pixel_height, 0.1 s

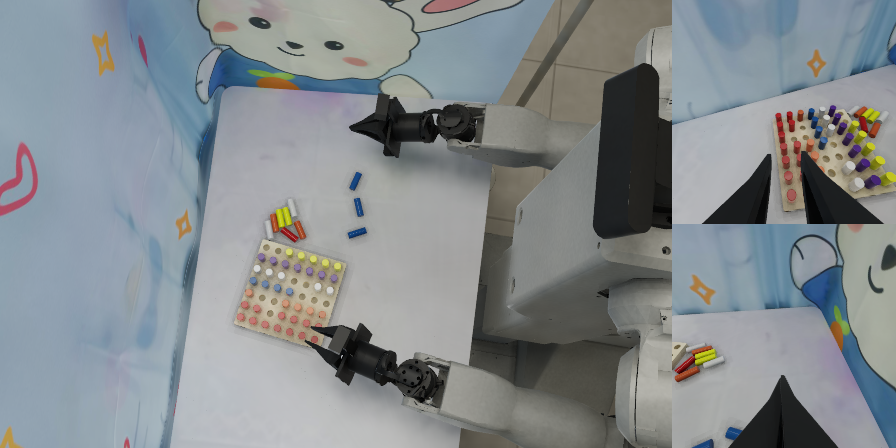R 41 1256 524, -91 39 14, 17 2 99, 0. L -40 1231 103, -84 38 39, 43 5 90, 24. Camera 1399, 0 97 25, 100 0 0

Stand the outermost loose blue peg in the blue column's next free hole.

R356128143501500499500 L317323162496514498501
